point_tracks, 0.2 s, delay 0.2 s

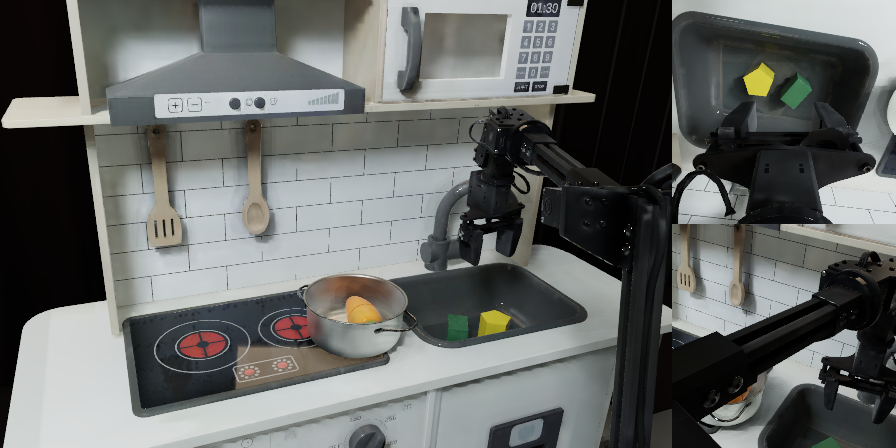R 191 32 738, -3 92 39, -87 17 -47, 52. Camera 385, 3 -93 -37
0: (501.9, 157.5, 0.691)
1: (509.4, 244.2, 0.755)
2: (466.8, 255.3, 0.722)

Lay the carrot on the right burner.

0: (455.6, 161.0, 0.661)
1: (470.8, 248.6, 0.727)
2: (421.6, 261.3, 0.699)
